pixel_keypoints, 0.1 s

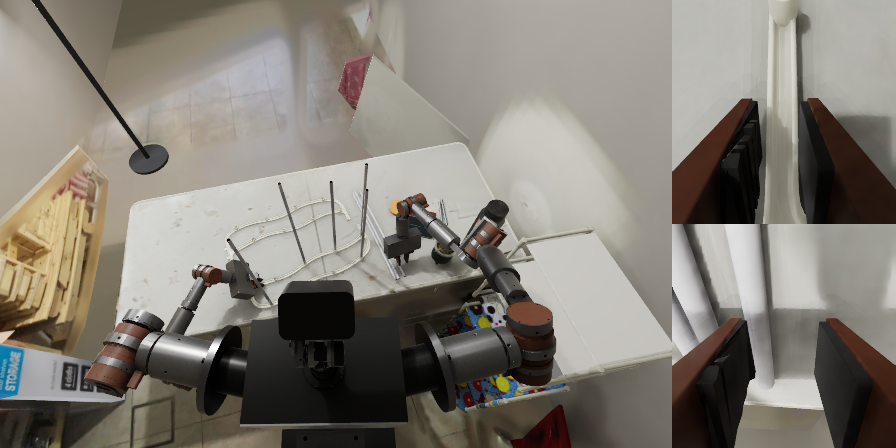R 277 152 1457, 12 73 67, 94 -30 16, 27. L -315 244 1435, 56 27 79, 31 81 -49, 15. Camera 1366, -3 -52 -85

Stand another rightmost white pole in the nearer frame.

R565524500560557500571551500 L402582500425592502423584498
